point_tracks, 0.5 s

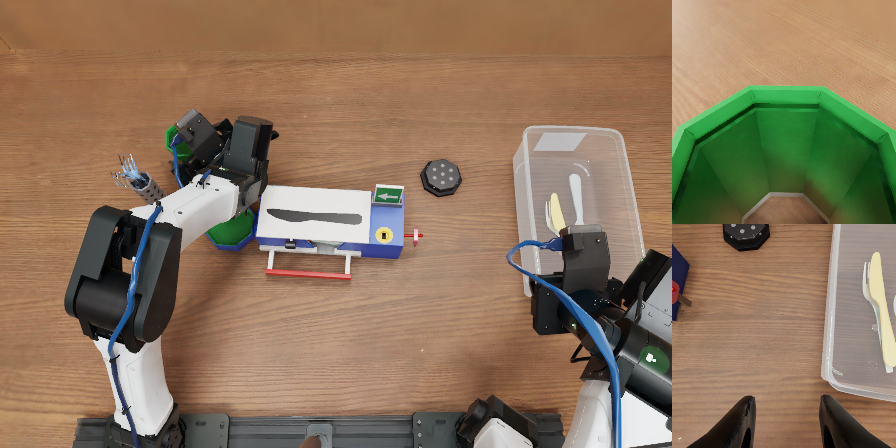R 292 79 659, -3 -24 97, 100 -8 2, 32. L -267 -141 883, -70 -39 60, 63 -72 28, 91. Camera 861, -1 -35 -94
0: (594.5, 317.9, 0.543)
1: (527.3, 282.4, 0.659)
2: (564.3, 279.2, 0.660)
10: (229.2, 168.8, 0.811)
11: (213.7, 128.6, 0.898)
12: (170.9, 169.1, 0.867)

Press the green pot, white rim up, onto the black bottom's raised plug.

0: (594.4, 317.8, 0.543)
1: (527.1, 282.3, 0.659)
2: (564.3, 279.1, 0.660)
10: (229.3, 167.2, 0.809)
11: (206.4, 133.9, 0.891)
12: (179.1, 159.9, 0.872)
